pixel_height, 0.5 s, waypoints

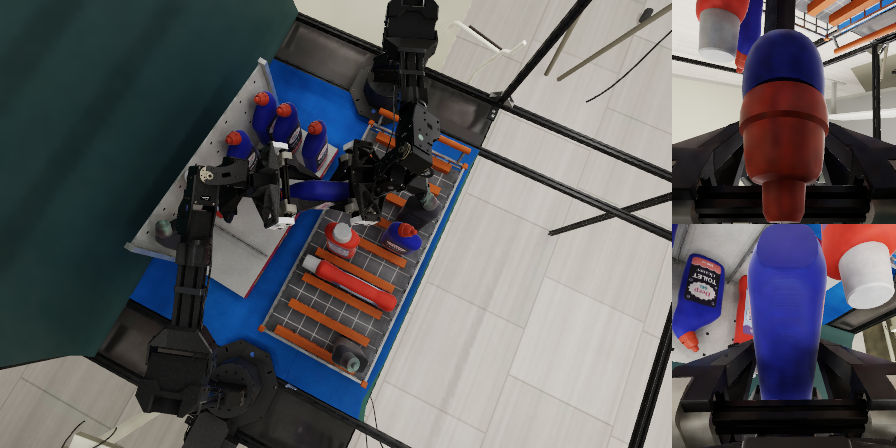R 3 692 207, -57 82 -4, 9 1 -100, 44. L -44 663 204, 77 63 6, -11 4 99, 43. Camera 1029, 0 98 21, 100 0 0

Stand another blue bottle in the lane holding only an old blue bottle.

R335189354496501502519 L313192369500500500457
